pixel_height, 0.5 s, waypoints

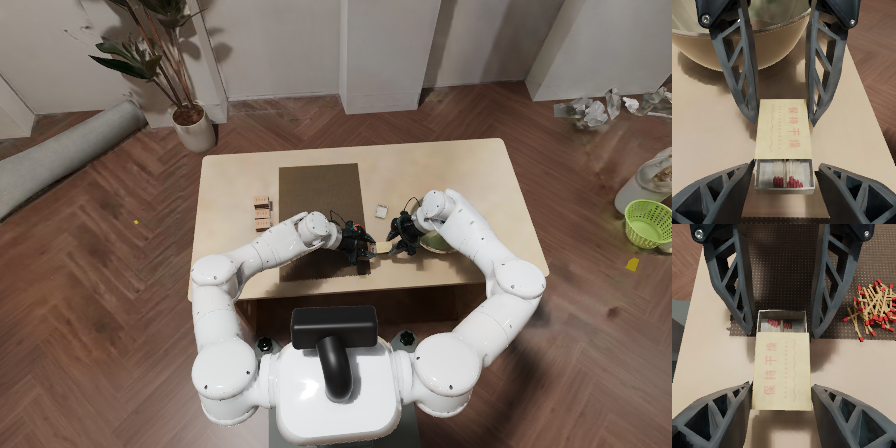R 165 1193 581, -51 86 -4, -9 0 100, 37. L 109 1193 576, 77 63 7, 8 0 -100, 41. Camera 1262, 0 87 49, 100 1 0

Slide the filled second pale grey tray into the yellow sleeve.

R388247069501500499498 L366249069500500500494
